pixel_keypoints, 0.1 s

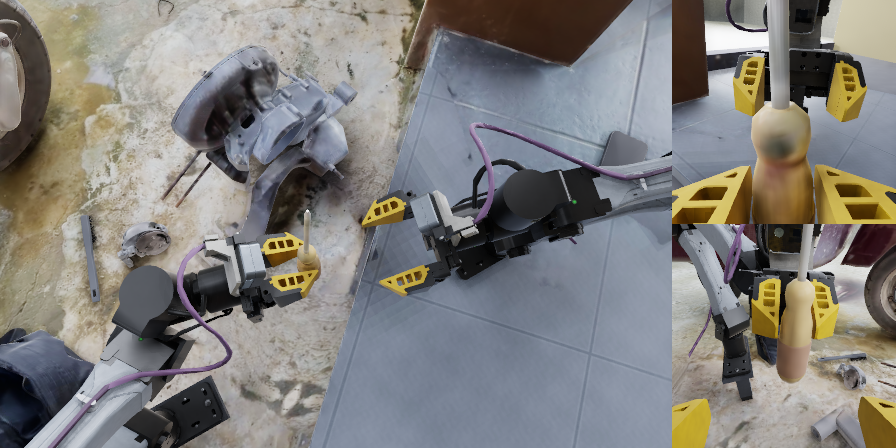R 56 35 560, -96 27 0, -26 -92 29, 72. L -39 49 555, 96 -28 7, 29 89 -36, 28. Camera 976, 0 -24 -97

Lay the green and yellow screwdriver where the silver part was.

R631502500554594499533490501 L378599475473570472468547453
